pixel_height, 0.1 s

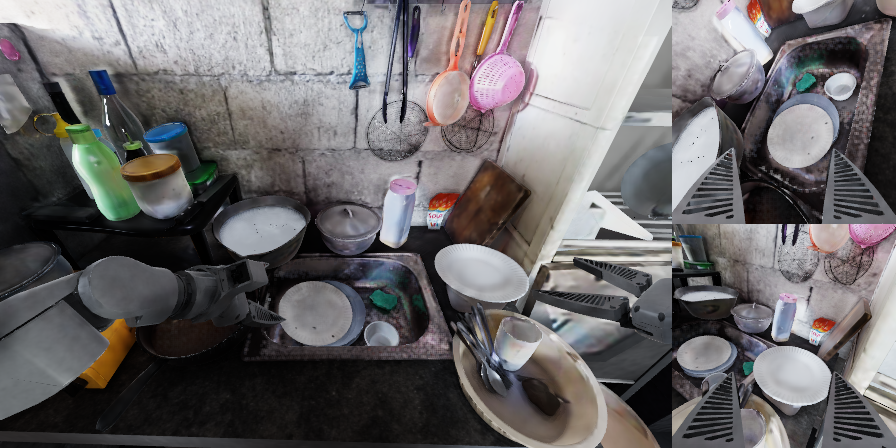R 428 386 360, -38 45 80, 86 -15 49, 119. L -144 479 404, 35 71 61, 37 50 -79, 117. Base. Camera 625, 0 58 81, 100 0 0

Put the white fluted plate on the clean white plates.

R560279239 L272293146500500500500 B510499500
